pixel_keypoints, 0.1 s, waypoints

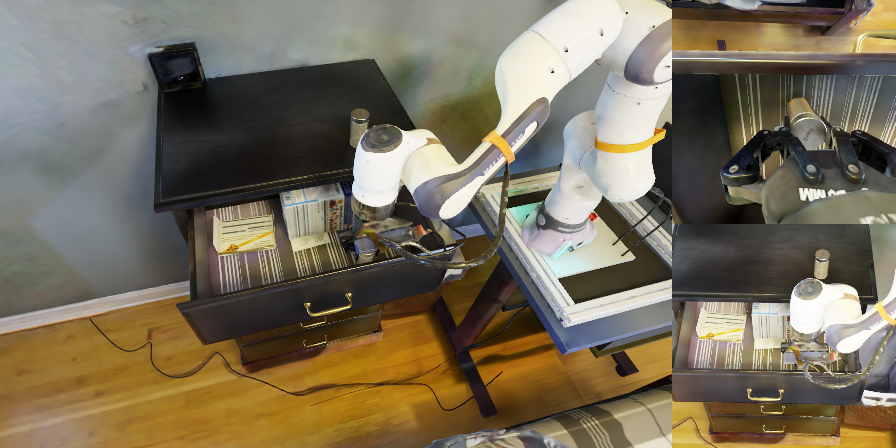R 70 68 919, -2 63 78, -97 18 -17, 45. Camera 658, 2 -61 -79

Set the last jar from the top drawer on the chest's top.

R537458425537510432526513439
